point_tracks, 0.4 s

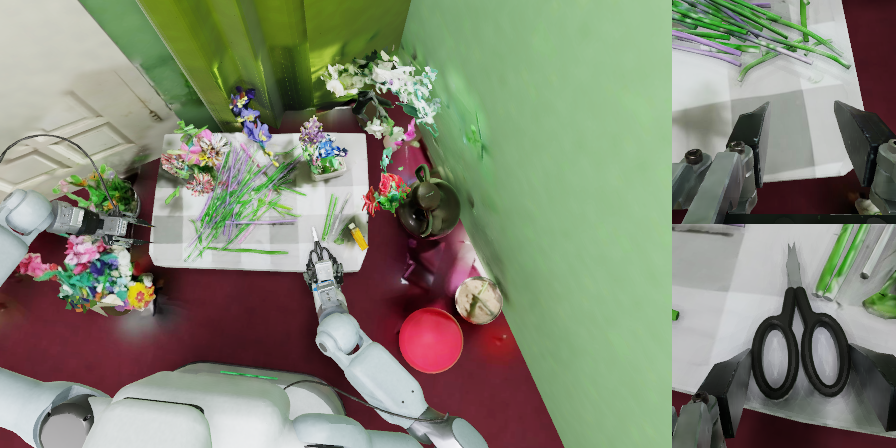R -43 96 1431, -15 -54 83, 97 -23 3, 60. L -485 27 1353, 67 18 72, -12 98 -14, 40. Camera 1441, 0 -15 -99
0: (326.6, 286.2, 1.331)
1: (306.4, 261.9, 1.429)
2: (334.7, 255.3, 1.432)
10: (105.3, 226.0, 1.266)
11: (148.7, 245.7, 1.349)
12: (152.6, 223.1, 1.357)

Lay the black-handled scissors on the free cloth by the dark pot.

0: (326.8, 286.6, 1.312)
1: (308.9, 261.4, 1.410)
2: (332.2, 255.8, 1.412)
10: (105.3, 225.9, 1.266)
11: (148.7, 245.4, 1.349)
12: (152.5, 223.3, 1.357)
